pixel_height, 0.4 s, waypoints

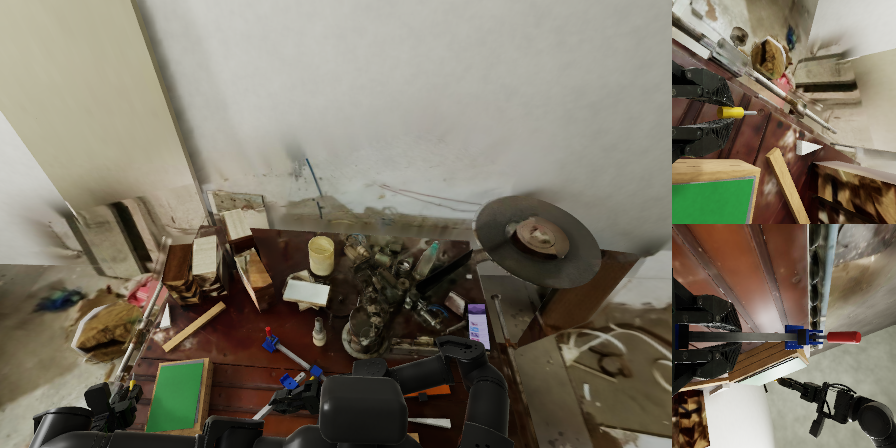R -182 1141 306, -92 39 -4, -38 -84 38, 12. L -637 1164 357, -26 63 73, 94 1 33, 14. Camera 1226, 1 74 68, 100 -1 0

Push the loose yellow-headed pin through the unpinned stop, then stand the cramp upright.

R273404085500500500488 L132389062500501499486
